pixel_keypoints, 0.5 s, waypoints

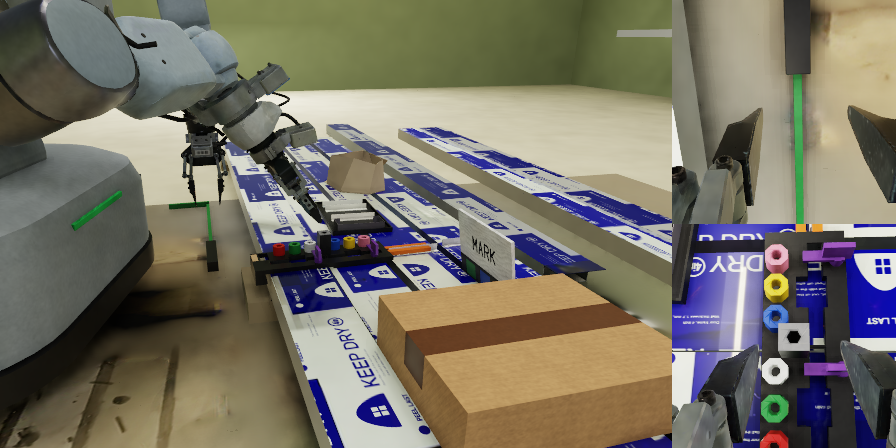R -38 -18 881, 52 73 43, 31 31 -90, 47. L -281 -50 1134, 5 98 18, -97 9 -23, 49. Camera 448, 0 -94 -34

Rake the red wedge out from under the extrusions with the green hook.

R423397368439483399472494413 L368384500356468499391464501
